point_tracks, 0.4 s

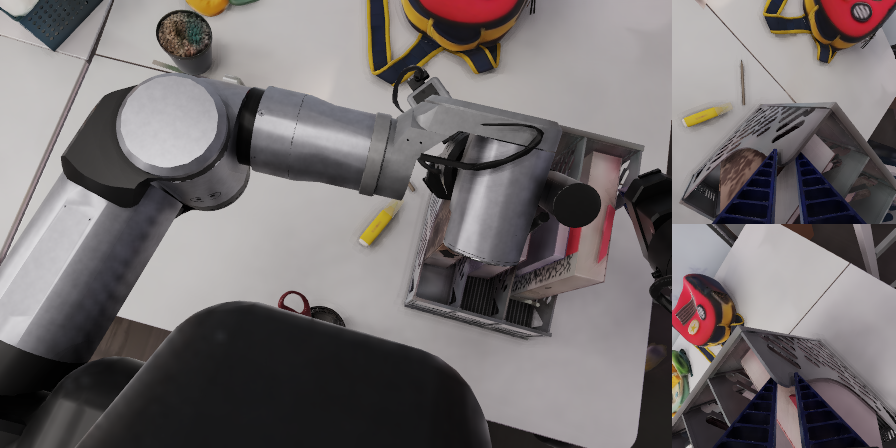R 394 -36 667, 17 -42 89, 46 83 30, 19. L 181 -97 680, 13 -27 96, 79 -55 -26, 19. Camera 929, 0 -24 -97
0: (664.8, 236.9, 0.561)
1: (623.4, 185.1, 0.662)
2: (631.7, 209.6, 0.673)
10: (480.4, 167.2, 0.566)
11: (479.7, 144.9, 0.675)
12: (455.1, 161.8, 0.685)

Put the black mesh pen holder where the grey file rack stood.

0: (666.8, 242.5, 0.553)
1: (621.6, 183.1, 0.652)
2: (636.7, 220.5, 0.669)
10: (482.4, 167.9, 0.558)
11: (488.0, 142.1, 0.666)
12: (449.3, 167.1, 0.681)
